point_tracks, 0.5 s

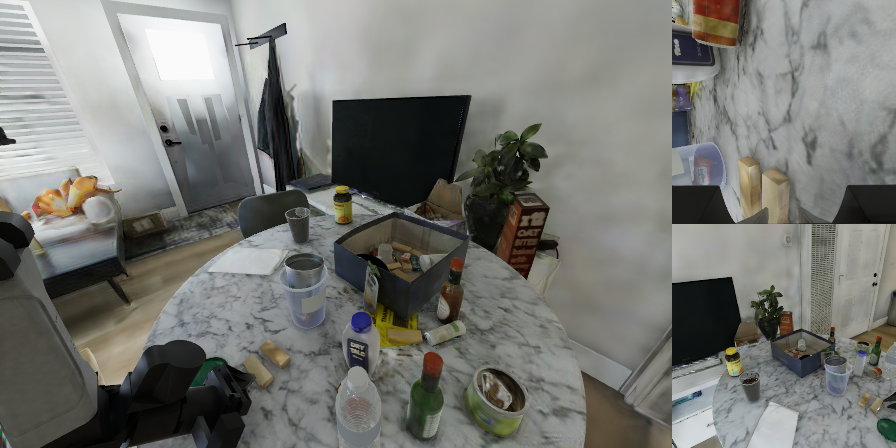R -172 307 483, 61 36 70, -39 91 -13, 25. Camera 511, -5 -89 -45
0: (181.2, 390.4, 0.399)
1: (251.6, 372.3, 0.486)
2: (241.4, 395.7, 0.480)

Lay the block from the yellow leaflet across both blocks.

0: (182.1, 373.1, 0.370)
1: (257.7, 359.4, 0.458)
2: (240.3, 399.8, 0.437)
